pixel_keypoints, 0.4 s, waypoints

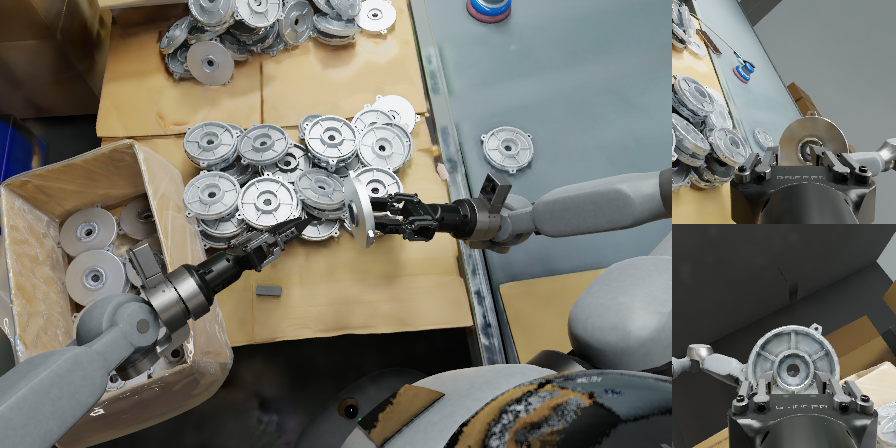R 46 -16 755, -93 -4 -38, -28 -60 75, 49. L -56 -4 735, 76 -50 41, 49 4 -87, 37. Camera 983, 0 -38 -92

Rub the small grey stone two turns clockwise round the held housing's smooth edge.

R600489500536492535532478490 L378527504458496523441485511
